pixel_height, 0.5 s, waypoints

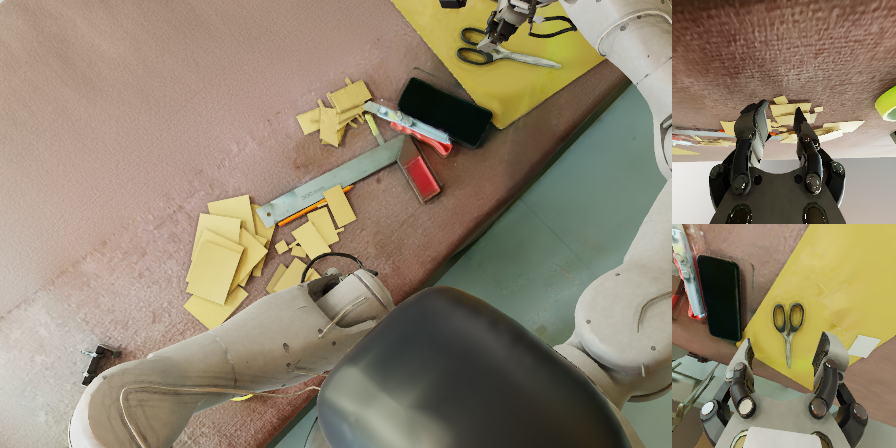R 256 1066 552, -25 96 7, 25 0 97, 85. L -21 1139 104, -15 97 18, -76 0 -65, 32. Camera 1173, 0 98 19, 100 0 0

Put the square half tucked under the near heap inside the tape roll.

R488024107500500500501 L326294030500459501501
